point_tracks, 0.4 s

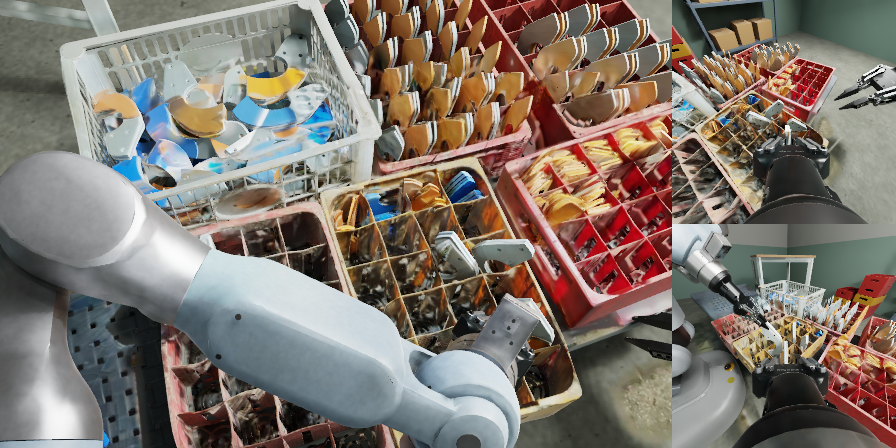R 380 134 752, -72 -9 69, 49 -77 41, 30. L 217 128 777, 38 -10 92, 81 52 -27, 12. Camera 987, 0 -47 -88
0: (751.8, 352.9, 0.669)
1: (632.0, 347.3, 0.742)
2: (643.1, 313.9, 0.762)
10: (490.0, 349.3, 0.667)
11: (513.7, 329.4, 0.773)
12: (491.9, 315.5, 0.782)

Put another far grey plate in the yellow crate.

0: (751.8, 353.2, 0.669)
1: (631.9, 347.6, 0.742)
2: (643.2, 313.8, 0.763)
10: (477.9, 365.1, 0.721)
11: (497.0, 342.9, 0.829)
12: (484.4, 334.8, 0.834)
